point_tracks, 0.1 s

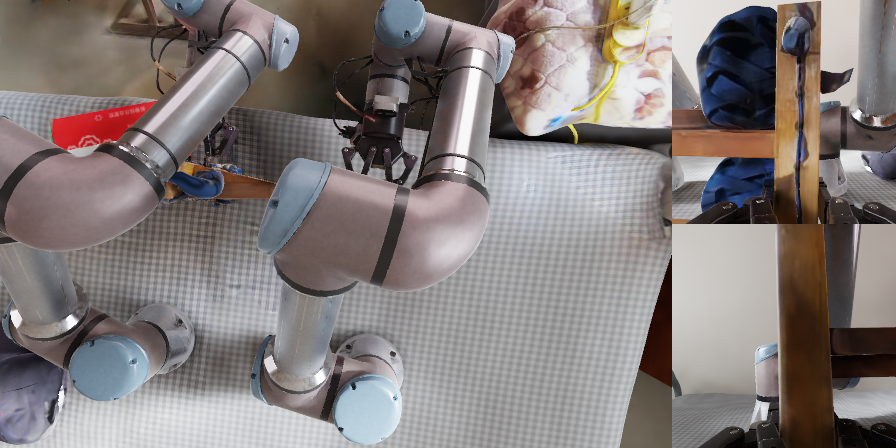R 68 -42 823, -13 99 -5, -99 -13 8, 37. L -260 -100 846, -13 99 6, -99 -13 8, 35. Camera 995, -6 2 -100
0: (382.0, 135.6, 0.829)
1: (389.2, 202.8, 0.820)
2: (357.9, 198.9, 0.825)
10: (203.3, 105.2, 0.839)
11: (182.0, 168.4, 0.848)
12: (210.3, 172.1, 0.844)

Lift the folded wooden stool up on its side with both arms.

0: (381.9, 136.2, 0.834)
1: (382.7, 202.1, 0.826)
2: (364.2, 199.7, 0.829)
10: (204.8, 105.4, 0.844)
11: (189.0, 168.9, 0.853)
12: (206.2, 171.1, 0.850)
